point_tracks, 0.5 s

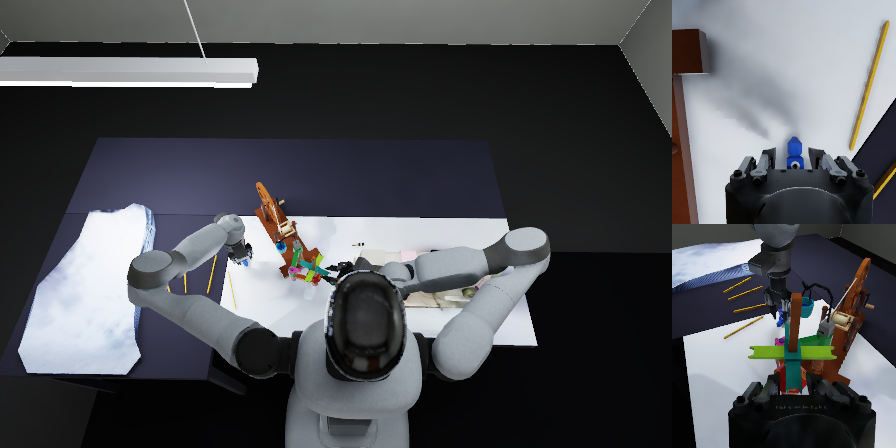R -39 165 1270, -69 1 72, 43 -79 43, 31. L -366 152 1524, -1 45 89, -86 45 -24, 40. Camera 1427, 0 -50 -87
0: (350.0, 276.0, 1.184)
1: (321.1, 279.4, 1.259)
2: (327.8, 266.6, 1.281)
10: (239.3, 249.9, 1.417)
11: (238.8, 265.0, 1.516)
12: (252.5, 258.0, 1.531)

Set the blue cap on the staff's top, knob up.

0: (350.0, 276.0, 1.184)
1: (321.1, 279.5, 1.260)
2: (327.9, 266.5, 1.282)
10: (239.3, 251.2, 1.432)
11: (243.2, 263.9, 1.536)
12: (247.7, 261.6, 1.541)
